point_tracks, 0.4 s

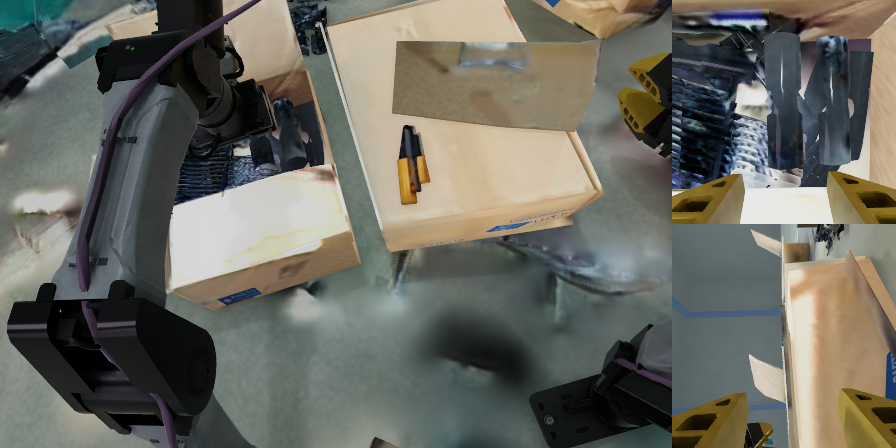R 384 -181 625, -60 -65 46, 24 40 88, 46. L -127 -131 660, 8 1 100, 95 -30 -7, 43. Camera 720, -19 -40 -90
0: (725.0, 135.8, 0.570)
1: (642.4, 65.1, 0.596)
2: (626.8, 99.2, 0.654)
10: (214.1, 104.9, 0.541)
11: (264.5, 120.1, 0.658)
12: (221.3, 134.5, 0.662)

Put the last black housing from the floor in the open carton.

0: (724.9, 135.9, 0.570)
1: (642.3, 65.2, 0.596)
2: (626.7, 99.4, 0.655)
10: (204.3, 100.5, 0.502)
11: (258.6, 118.9, 0.620)
12: (212.4, 134.4, 0.623)
